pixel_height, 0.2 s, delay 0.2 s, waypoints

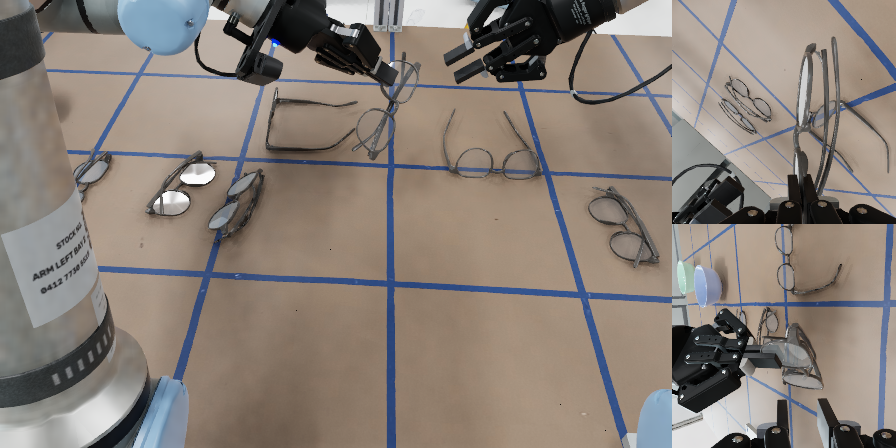R 154 352 614, -82 58 1, 57 82 -7, 23. L 68 383 640, 83 55 -2, -37 59 71, 4. Camera 572, 1 72 70, 100 -1 0

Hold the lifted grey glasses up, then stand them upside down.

R464047227495489489498 L386086189587562505496
